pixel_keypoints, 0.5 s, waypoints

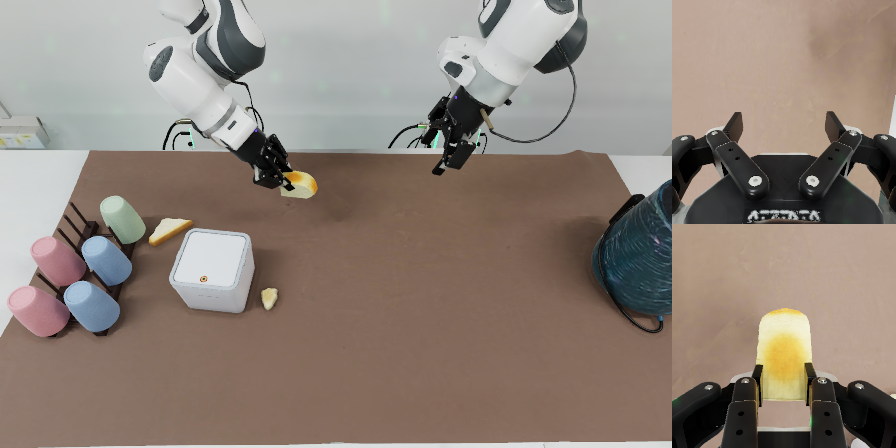R -103 -97 914, 59 52 62, -10 80 -59, 31. L 194 -136 845, -37 58 72, -12 -80 59, 87. Camera 879, 3 -59 -80

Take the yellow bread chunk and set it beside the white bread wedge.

R381364516421416499419425519 L630333497589373500603431496
